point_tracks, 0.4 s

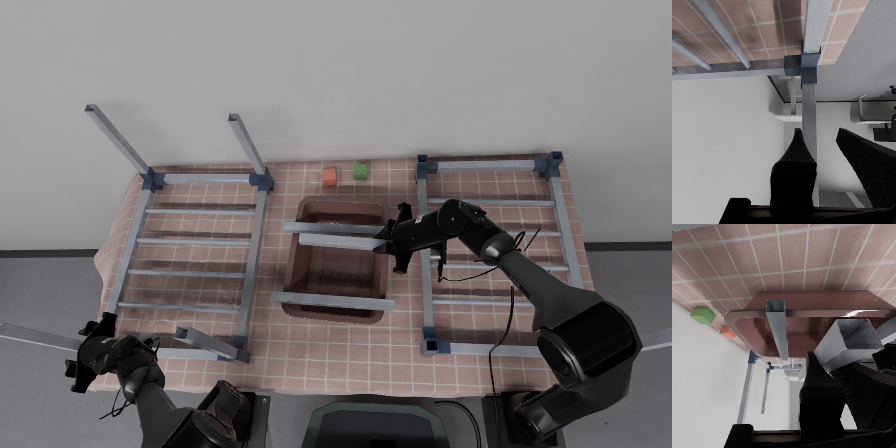R 94 45 844, -55 24 80, -13 92 -37, 20. L -511 248 790, -80 10 60, -19 90 -40, 49. Camera 941, -9 -42 -90
0: (420.6, 232.2, 0.748)
1: (381.0, 236.2, 0.851)
2: (379.3, 253.8, 0.837)
10: (107.0, 353.8, 0.718)
11: (72.1, 366.2, 0.776)
12: (87.6, 330.8, 0.803)

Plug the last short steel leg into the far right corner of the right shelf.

0: (444.0, 223.2, 0.725)
1: (402.9, 224.4, 0.830)
2: (403.1, 233.9, 0.828)
10: (107.2, 353.7, 0.718)
11: (72.2, 366.4, 0.776)
12: (87.9, 330.4, 0.804)
